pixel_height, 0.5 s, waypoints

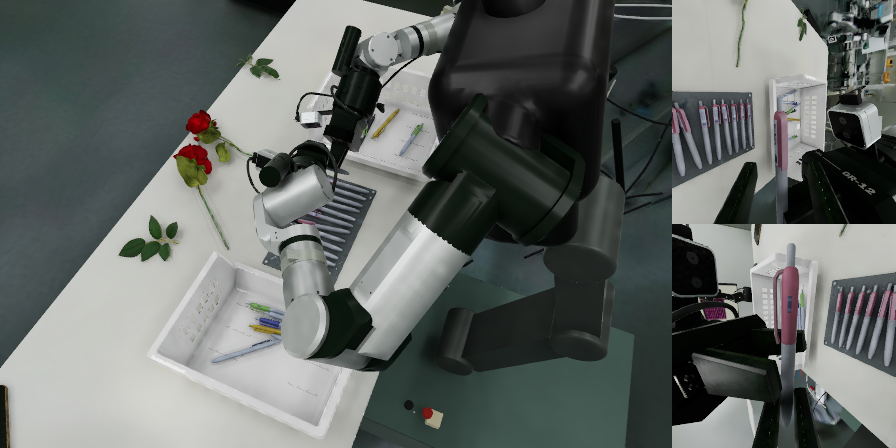R 1 772 656, -32 53 -78, 21 85 49, 10. L -42 772 658, 11 58 81, 23 -81 54, 44. Camera 1007, 0 84 55, 100 0 0

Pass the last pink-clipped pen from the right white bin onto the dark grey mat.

R335165235500500500490 L315164235500500500466
